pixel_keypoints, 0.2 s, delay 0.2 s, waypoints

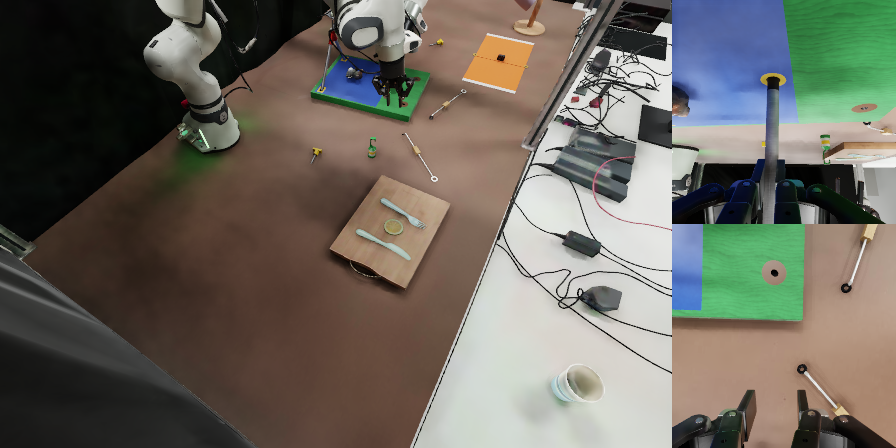R 198 -412 1136, 20 52 83, 91 21 -35, 37. L 193 -621 1293, -42 91 1, 87 40 -30, 12. Camera 845, -2 -56 -83

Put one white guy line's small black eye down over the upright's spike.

R582319500568366491587361509 L563217500553260501547259499
